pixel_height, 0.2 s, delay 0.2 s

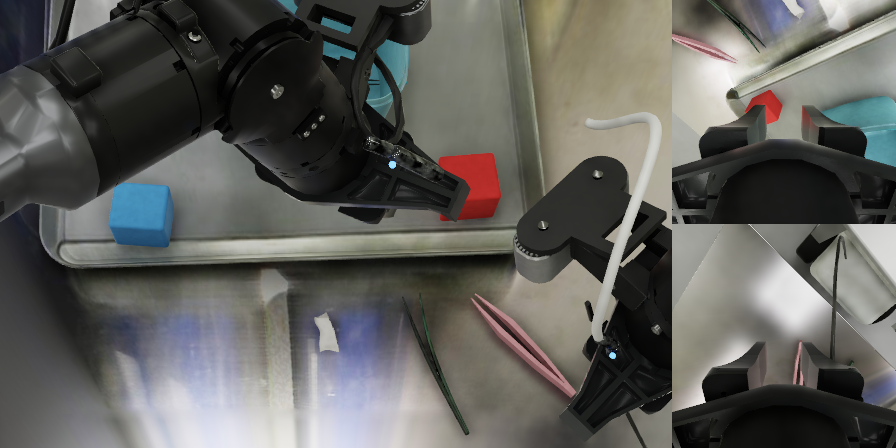R 203 646 185, -1 100 0, -72 -1 -69, 32. L 29 590 281, 30 94 16, -86 19 47, 31. Camera 713, 2 92 39, 100 -3 0

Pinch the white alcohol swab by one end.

R634362066499499499500 L340234119489462508501
